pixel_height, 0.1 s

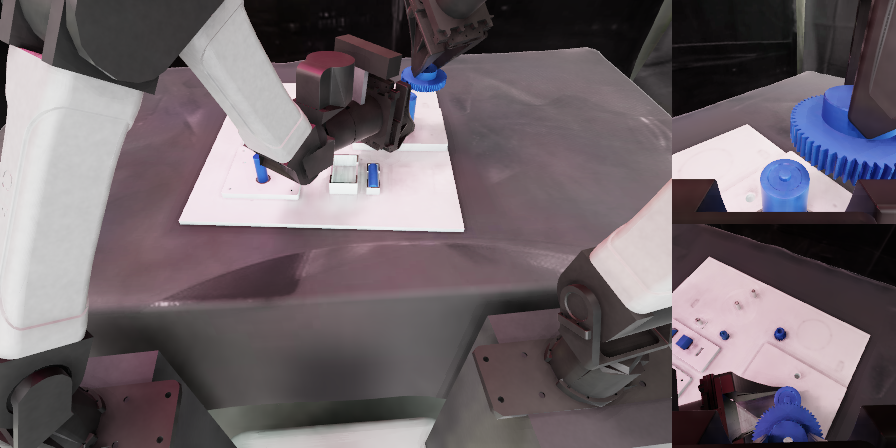R 117 252 521, -33 73 59, 88 1 48, 30. L 95 365 556, 71 14 69, 70 0 -71, 29. Camera 393, -2 73 68, 100 3 0

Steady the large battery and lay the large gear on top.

R419068133504500501470 L401125028500500500471
